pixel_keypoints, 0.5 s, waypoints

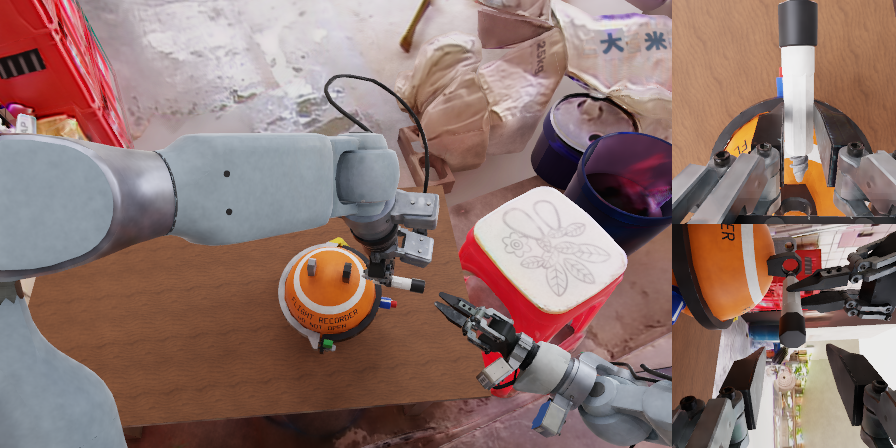R 182 132 770, -81 -51 30, -1 -50 -87, 42. L 92 95 784, 21 53 82, -20 85 -49, 18. Camera 1381, 0 -50 -87

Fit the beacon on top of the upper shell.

R660668510595616504601598512 L544532500552590506554574495
